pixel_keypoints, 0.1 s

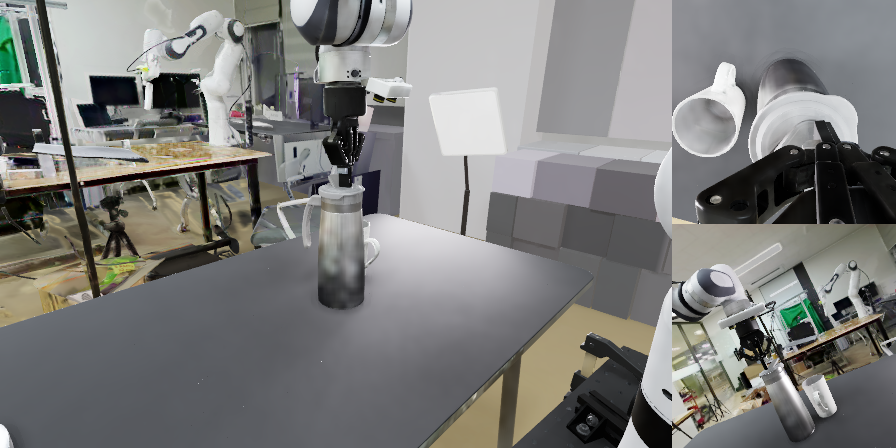R 17 -80 773, 1 96 29, -44 27 -86, 0. Camera 420, 0 -95 -32

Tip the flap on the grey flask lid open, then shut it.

R509340497512438503506442497
